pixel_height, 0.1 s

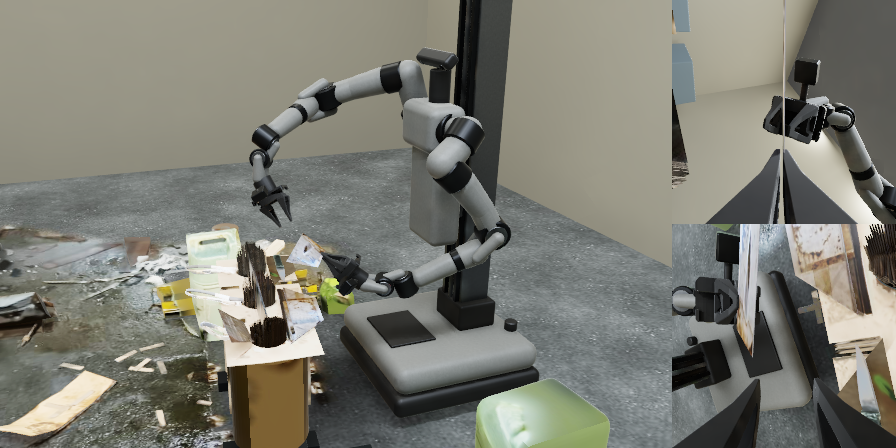R -149 655 1822, 48 81 -34, -85 52 4, 34. L -33 737 1757, -82 -57 5, 56 -82 -9, 2. Camera 854, 0 34 94, 100 0 0

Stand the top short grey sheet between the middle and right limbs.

R285221204498504493499 L321250131500498509498
